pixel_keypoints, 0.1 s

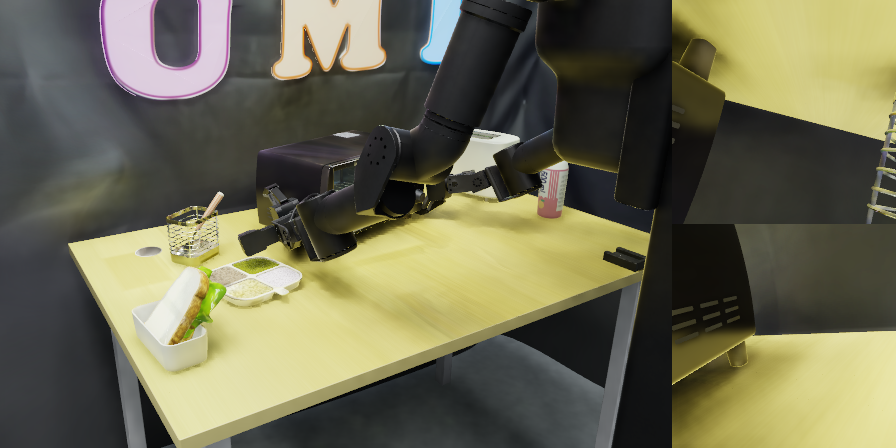R 176 -95 1607, -87 6 49, 13 99 10, 102. L -139 -19 1407, -40 -10 91, -33 -91 -24, 107. Camera 533, 0 -94 -34

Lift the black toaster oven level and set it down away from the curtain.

R608433499563399495566474497 L458492501432445499449516501
